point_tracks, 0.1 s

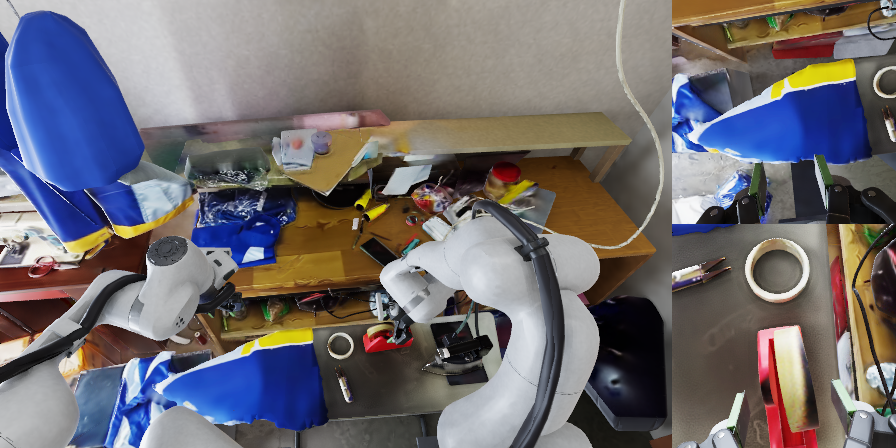R 171 355 1157, -41 65 64, -15 -74 65, 76. L -295 229 903, 1 53 85, 100 -6 3, 48. Camera 1079, -1 -67 -75
0: (406.6, 312.9, 1.080)
1: (390.8, 344.2, 1.125)
2: (383.8, 317.1, 1.188)
10: (208.0, 295.2, 0.802)
11: (235.8, 310.8, 0.904)
12: (209.5, 312.7, 0.902)

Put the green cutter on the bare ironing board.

0: (409.3, 304.8, 1.043)
1: (393.1, 337.7, 1.088)
2: (385.6, 310.2, 1.151)
10: (208.0, 295.2, 0.802)
11: (235.9, 310.8, 0.904)
12: (209.4, 312.7, 0.902)
